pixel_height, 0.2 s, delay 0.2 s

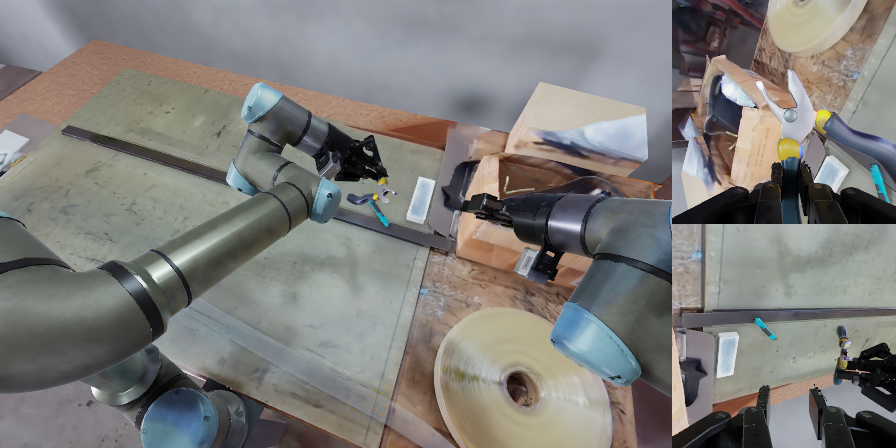R 254 481 340, -31 71 63, -89 -46 8, 34. L 98 564 500, 78 62 1, -62 78 -10, 17. Camera 905, 0 84 54, 100 0 0

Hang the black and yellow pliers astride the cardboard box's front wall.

R449187421507492512499 L410169360482486489483
